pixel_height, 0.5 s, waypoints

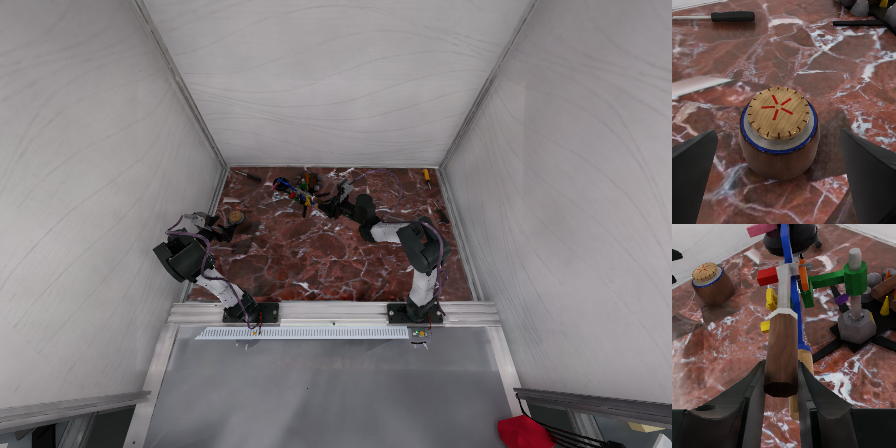R -42 793 565, -85 3 53, 52 23 82, 20. L -445 861 521, 38 5 92, 92 0 -38, 84. Camera 964, 1 86 51, 100 -1 0

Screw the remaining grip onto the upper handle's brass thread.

R323203173477501515480 L225221103499500499501
